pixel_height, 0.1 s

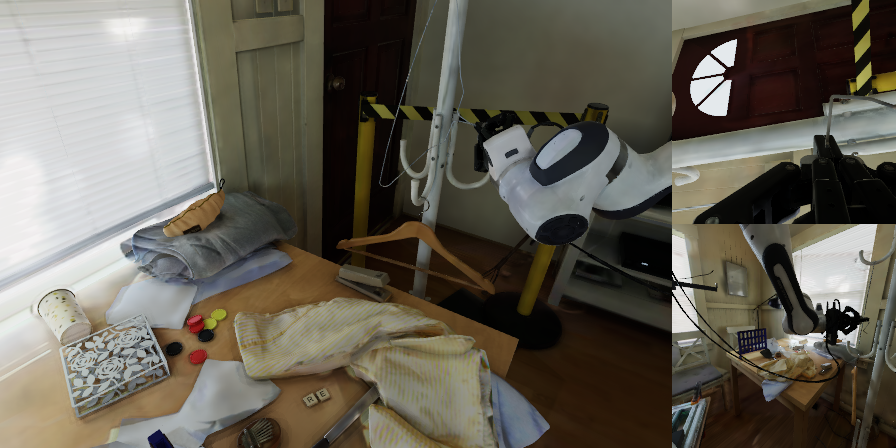R 308 271 835, -6 -12 99, -21 97 10, 3. Camera 651, 1 52 85, 100 -2 0

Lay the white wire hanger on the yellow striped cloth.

R479127381499499497497
